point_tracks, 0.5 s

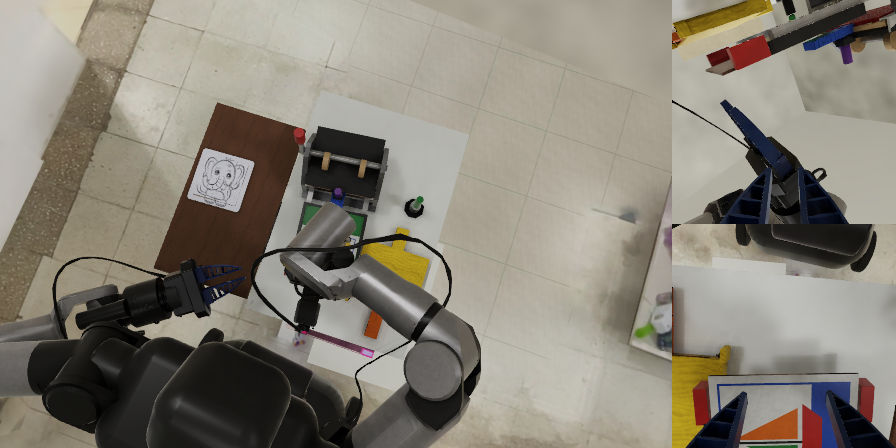R -39 125 1113, -4 36 93, -98 -21 4, 51. L -204 105 1106, 95 -30 5, -29 -95 -13, 17. Camera 1245, 0 -18 -98
0: (317.4, 267.9, 1.001)
1: (333.9, 287.9, 1.112)
2: (300.3, 280.6, 1.114)
10: (180.7, 292.6, 1.101)
11: (234.2, 266.6, 1.104)
12: (239.8, 283.4, 1.109)

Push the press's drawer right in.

0: (317.0, 275.2, 1.034)
1: (332.3, 296.3, 1.142)
2: (300.1, 289.3, 1.145)
10: (180.6, 292.9, 1.101)
11: (234.7, 272.2, 1.090)
12: (239.0, 277.3, 1.124)
